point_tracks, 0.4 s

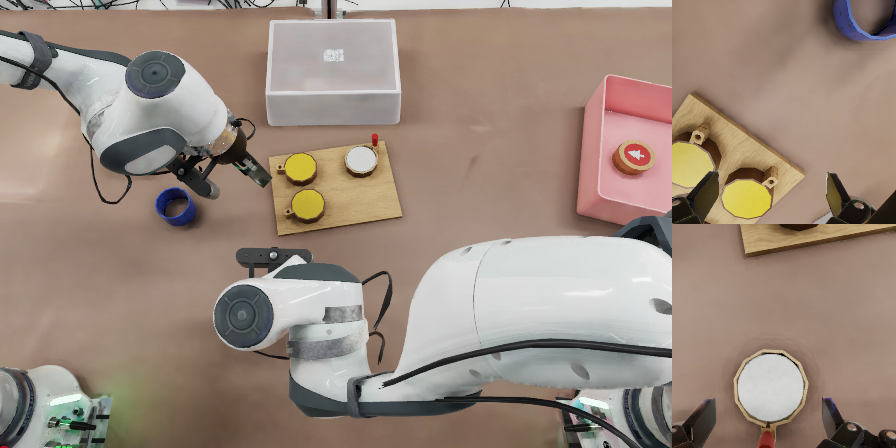R -95 158 809, 1 16 99, 100 -1 -1, 84. L -178 -115 858, 13 22 97, -75 -61 24, 84. Camera 867, 0 -37 -93
0: (276.5, 309.2, 0.690)
1: (258.6, 307.0, 0.809)
2: (313.1, 306.7, 0.808)
10: (225.3, 143.0, 0.742)
11: (230.2, 152.5, 0.871)
12: (266.5, 182.2, 0.845)

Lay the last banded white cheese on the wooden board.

0: (279.1, 313.1, 0.717)
1: (261.1, 311.0, 0.836)
2: (314.1, 310.9, 0.835)
10: (224.7, 141.1, 0.742)
11: (229.5, 151.1, 0.871)
12: (266.2, 180.6, 0.845)
